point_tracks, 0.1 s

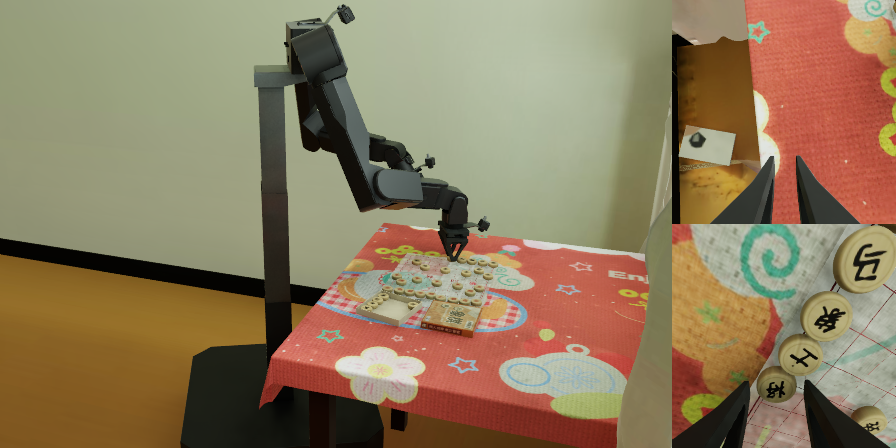R 337 90 2016, 0 94 35, 14 35 -93, 39. L 273 -82 2227, 50 86 5, -44 30 -84, 16. Base. Camera 797, 0 -94 -34
0: (454.2, 216.1, 1.974)
1: (448.7, 251.0, 2.043)
2: (454.8, 258.8, 1.989)
10: (402.4, 166.0, 2.221)
11: (419.0, 199.9, 2.211)
12: (422.8, 196.9, 2.242)
base: (0.000, 0.000, 0.000)

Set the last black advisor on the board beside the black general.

0: (454.1, 216.0, 1.974)
1: (448.4, 250.8, 2.044)
2: (454.7, 258.9, 1.988)
10: (402.4, 166.1, 2.221)
11: (419.0, 200.0, 2.211)
12: (422.8, 196.9, 2.242)
